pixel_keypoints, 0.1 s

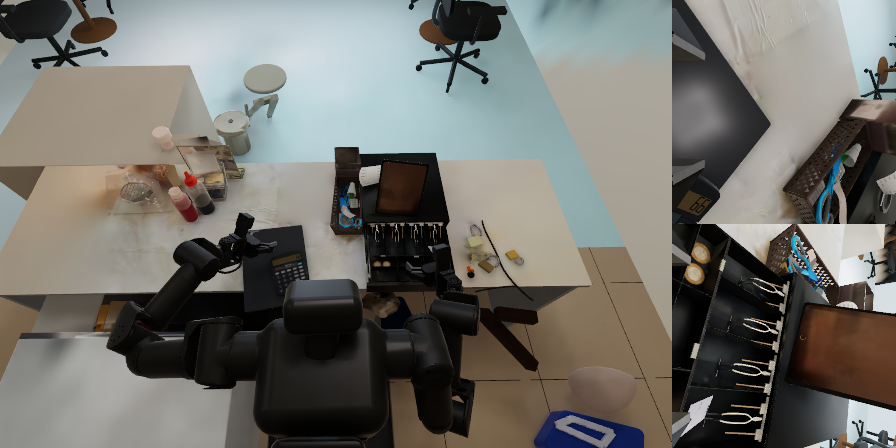R 288 118 1183, -24 -39 89, 96 -25 15, 107. L -254 56 1274, 48 -17 86, 81 46 -37, 80. Camera 1222, 0 -51 -86

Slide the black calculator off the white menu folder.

L397553488433558475421531479
